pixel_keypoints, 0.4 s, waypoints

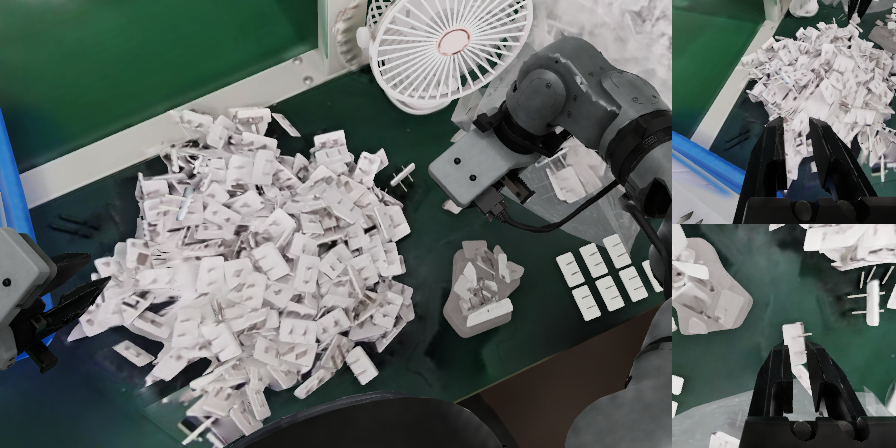R 129 -30 749, -31 50 81, -65 -74 21, 14. L -207 41 624, 56 -39 74, 71 68 -18, 21. Camera 737, 0 -25 -97

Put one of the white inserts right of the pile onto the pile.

R700326463644456469625427467 L132681500269595501242551499
